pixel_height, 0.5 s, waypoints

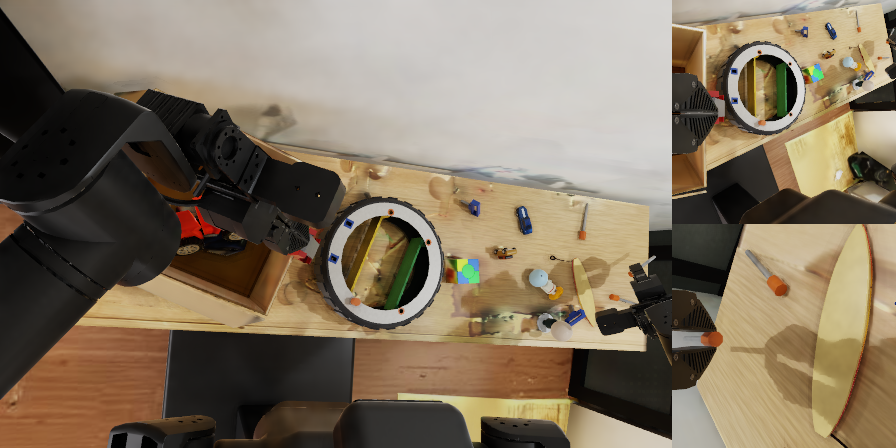R 1056 934 -39, 60 74 31, -46 0 89, 14. L 120 600 28, 52 82 -24, -42 0 -91, 0. Camera 1019, 28 96 7, 96 -28 0

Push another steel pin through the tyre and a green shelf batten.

R644267222484505539486 L296236419
